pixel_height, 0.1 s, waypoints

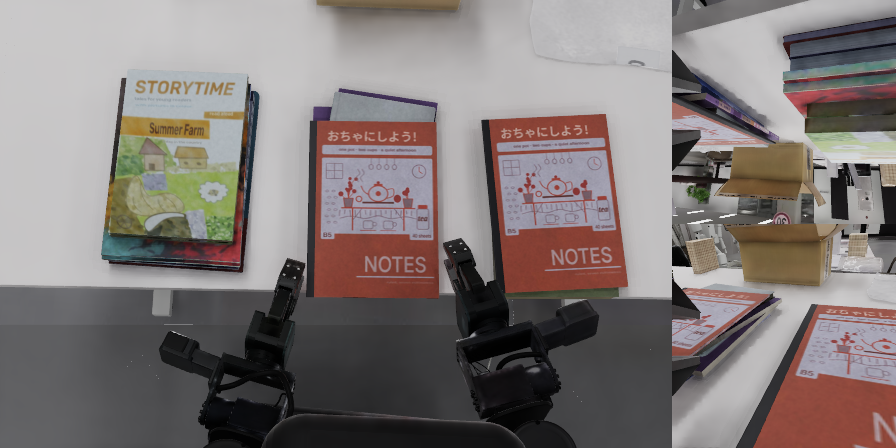R 161 1077 196, -23 50 83, 13 87 -48, 29. L -59 1094 173, 27 32 91, 8 -95 31, 29. Camera 1152, 0 98 22, 100 0 0

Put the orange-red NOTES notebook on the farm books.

R465215086501503499499 L289287040530499493499
